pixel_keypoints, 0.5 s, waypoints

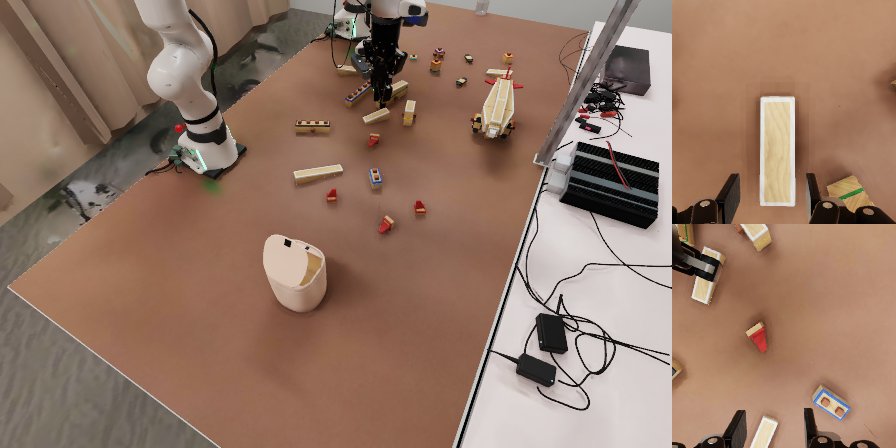R 132 -414 1038, 4 62 78, 68 56 -47, 45. L 160 -446 1333, 4 62 78, -33 -73 60, 50. Camera 848, -3 -62 -78

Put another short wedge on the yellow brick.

R549220500537277502556291499 L541283515537322511543335517
